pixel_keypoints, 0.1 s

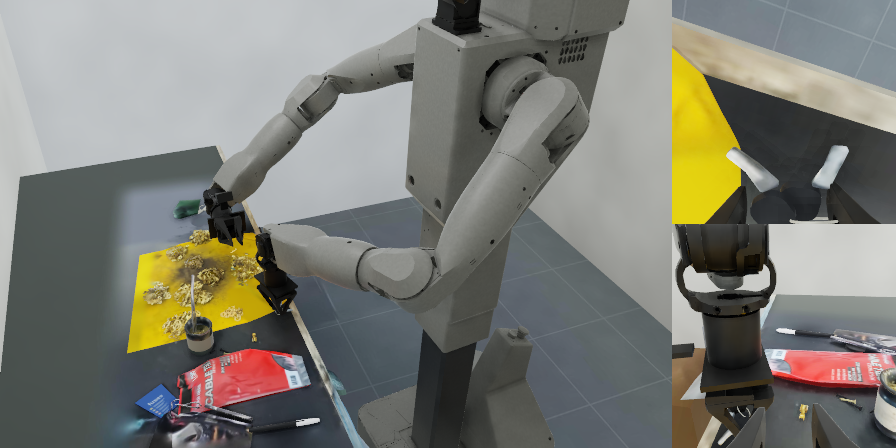R -263 47 1646, 41 52 -75, -91 23 -34, 23. L -152 217 1632, 1 82 58, 62 45 -64, 40. Base. Camera 1138, 0 -83 -57

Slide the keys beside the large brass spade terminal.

R389492500410522501392530499 L439571499448631501437617497
